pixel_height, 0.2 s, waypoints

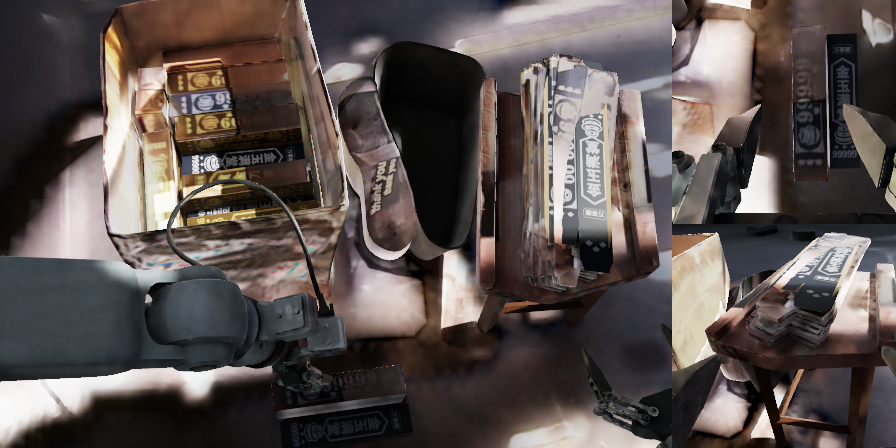R 340 833 215, -29 26 92, 95 2 30, 101. L -12 944 215, 41 91 8, 13 2 -99, 53. Camera 1215, 0 92 40, 100 0 0

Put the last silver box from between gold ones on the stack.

L311331332503500499501
